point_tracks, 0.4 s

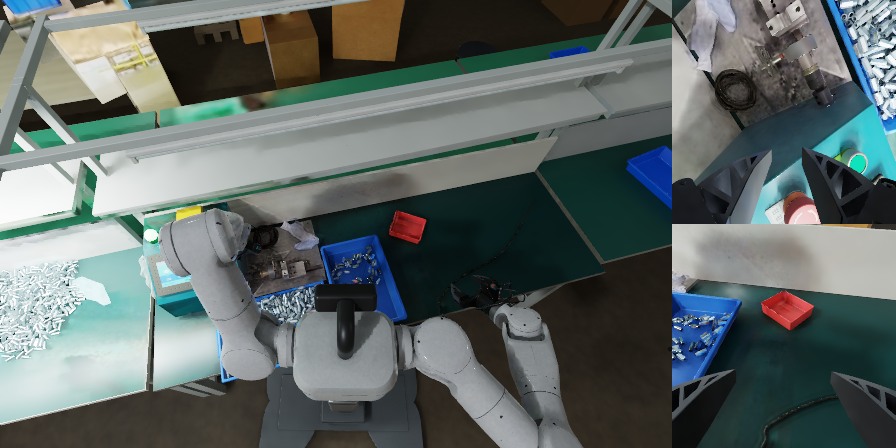R 433 203 1150, -31 -36 88, 93 -33 20, 80. L -326 91 1174, -14 26 96, -25 93 -29, 35. Camera 1314, -1 -52 -85
0: (490.4, 304.8, 1.044)
1: (452.2, 290.0, 1.140)
2: (477.6, 279.2, 1.160)
10: (236.1, 243.3, 1.060)
11: (238.3, 258.1, 1.166)
12: (243.5, 243.0, 1.182)

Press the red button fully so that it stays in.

10: (210.7, 250.6, 1.014)
11: (221.1, 260.1, 1.130)
12: (218.6, 243.6, 1.135)
